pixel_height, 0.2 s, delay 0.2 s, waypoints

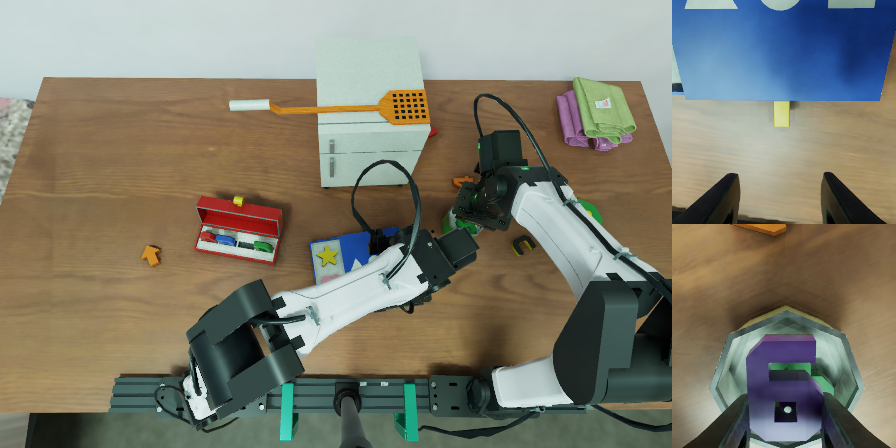R 290 705 282, 10 97 22, 93 -1 -37, 31. L 110 699 112, -2 100 -1, 99 2 15, 39. Camera 794, 1 94 34, 100 -1 0

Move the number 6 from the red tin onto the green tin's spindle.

R468219066498500501494 L390295095500500500501
